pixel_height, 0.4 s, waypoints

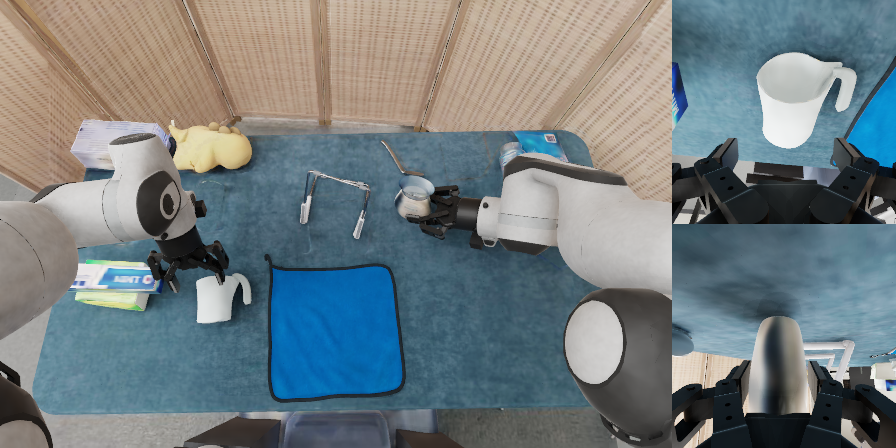R 181 811 358, -82 46 34, -39 -1 -92, 48. L -302 751 160, 7 85 -52, 99 2 17, 85. Camera 866, -2 93 36, 100 2 0

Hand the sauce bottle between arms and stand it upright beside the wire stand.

R416207045501502500537 L203282111503501498500
